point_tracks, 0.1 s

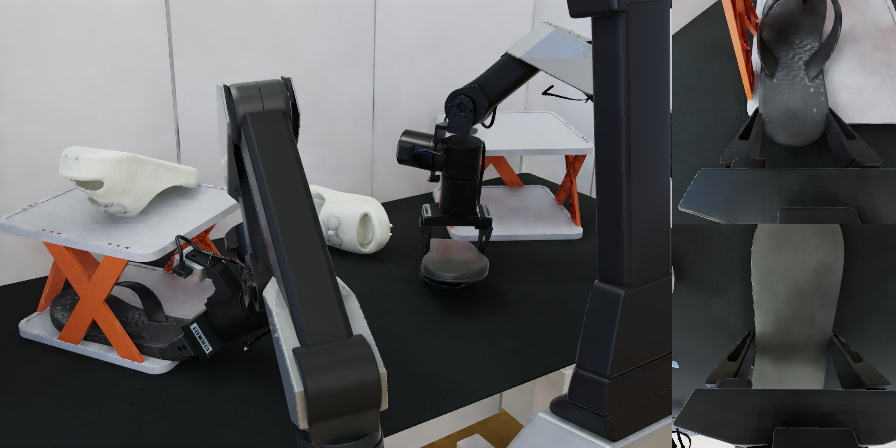R 191 49 1239, -1 88 48, 100 2 -2, 83. L -206 155 1021, -75 38 55, 43 -36 83, 70. Camera 553, -1 -93 -38
0: (459.1, 187.6, 1.182)
1: (421.4, 253.5, 1.240)
2: (484.6, 254.6, 1.238)
10: (243.5, 311.3, 0.955)
11: (201.7, 323.6, 1.058)
12: (161.8, 356.0, 0.983)

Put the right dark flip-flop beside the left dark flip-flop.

0: (459.1, 187.6, 1.182)
1: (434.1, 253.7, 1.239)
2: (471.9, 254.4, 1.238)
10: (243.5, 311.5, 0.956)
11: (206.6, 319.8, 1.069)
12: (155.8, 361.0, 0.973)
